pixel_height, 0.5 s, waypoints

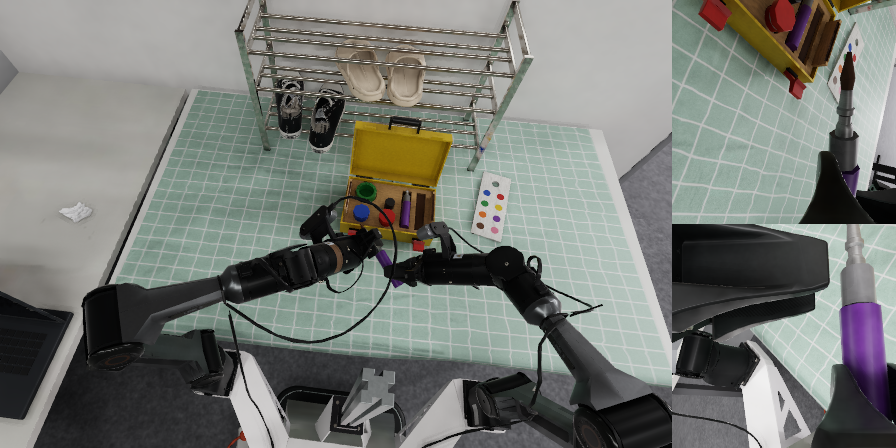R 132 700 299, -79 57 21, 60 66 45, 21. L 82 668 334, 59 65 47, 65 -73 21, 38. Camera 910, 2 87 50, 100 -3 0

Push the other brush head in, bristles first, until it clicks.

R393270214501500500479 L375247224500499500501
